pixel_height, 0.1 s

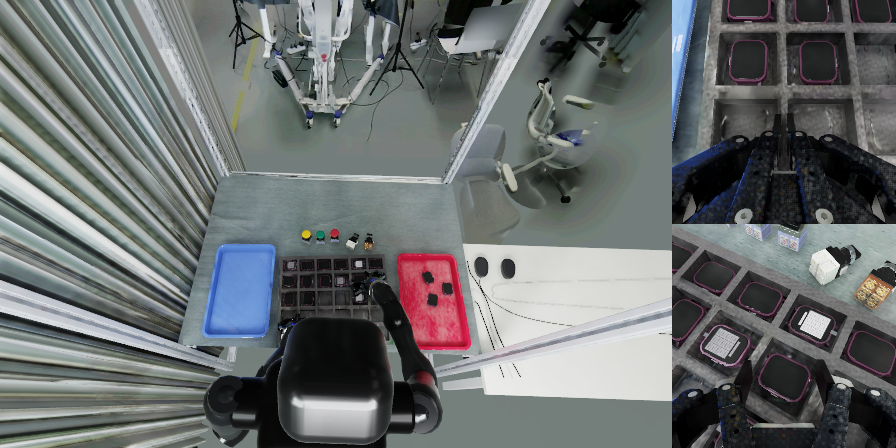R 108 1221 422, -33 77 55, 86 0 51, 61. L -133 1242 271, -1 82 57, 100 0 2, 8. Camera 1283, 1 88 48, 100 -1 0

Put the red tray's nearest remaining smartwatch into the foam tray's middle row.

R371280074501514500491 L298317041500500500492
